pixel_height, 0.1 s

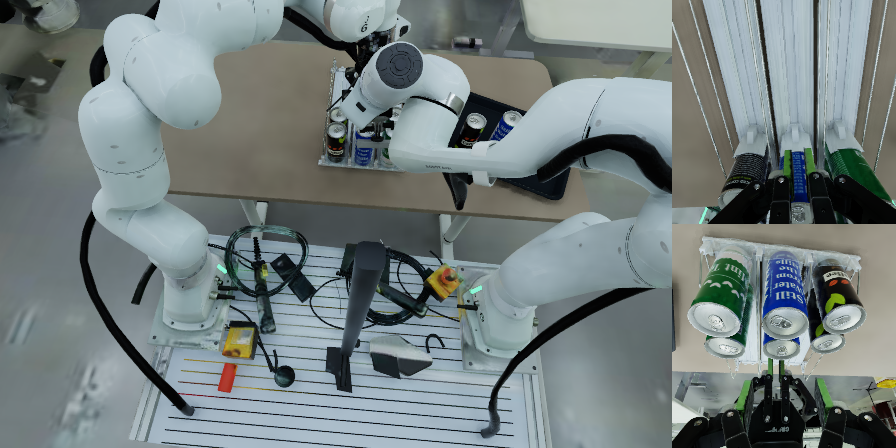R 85 696 661, -2 82 57, -100 0 -4, 61. L 93 777 753, 0 100 -7, 100 0 -9, 15. Camera 907, 1 90 43, 100 -1 0

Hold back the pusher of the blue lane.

R373103240498500499499 L368081178500500500501
